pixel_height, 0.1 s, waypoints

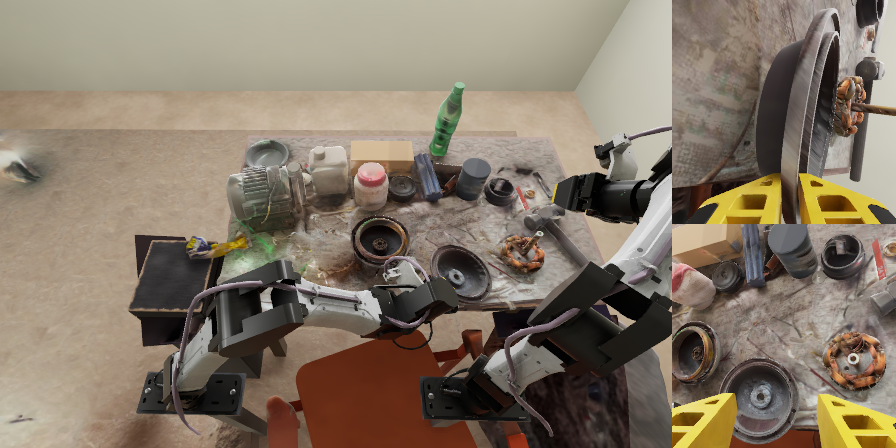R 424 544 419, -26 76 59, 94 35 -3, 41. L 226 764 337, 60 56 57, 50 -82 28, 7. Camera 835, -1 83 56, 100 1 0

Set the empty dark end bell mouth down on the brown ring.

R569199290500500500501 L446281112499497497493
